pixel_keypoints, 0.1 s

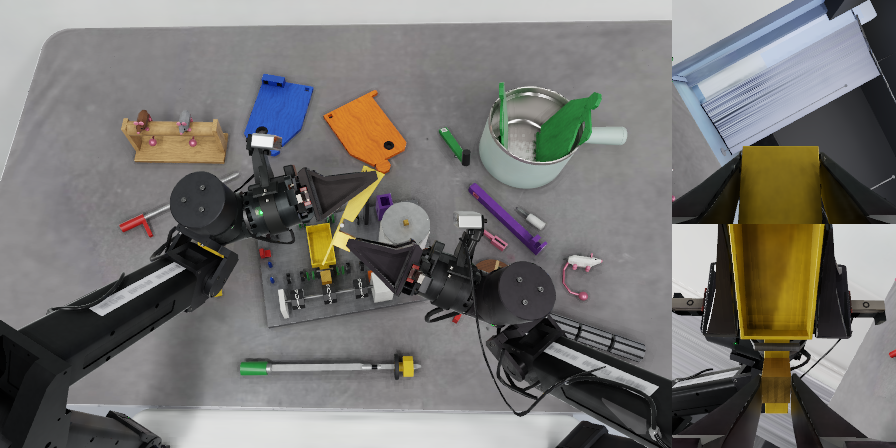R 24 27 645, -92 -39 2, 5 -6 100, 16. L 35 -52 638, 95 -29 -7, -6 6 -100, 40. Camera 866, -3 -41 -91

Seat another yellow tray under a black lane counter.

R612592499520535512520532488 L435479500530434487530436512
